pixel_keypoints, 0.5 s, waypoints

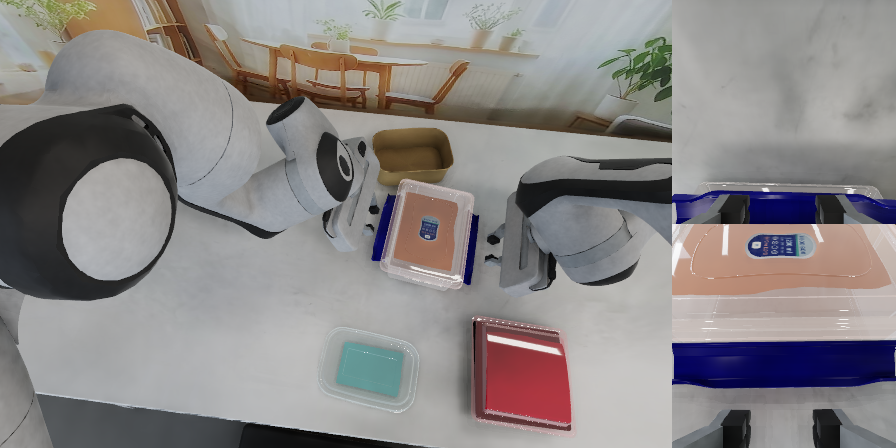R 291 47 799, -52 30 80, 27 -83 49, 33. L 67 -10 823, 50 56 66, 27 -82 50, 35. Camera 768, 1 -49 -87

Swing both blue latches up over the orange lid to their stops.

R710522539648564530652525532 L499449542536484535529522534
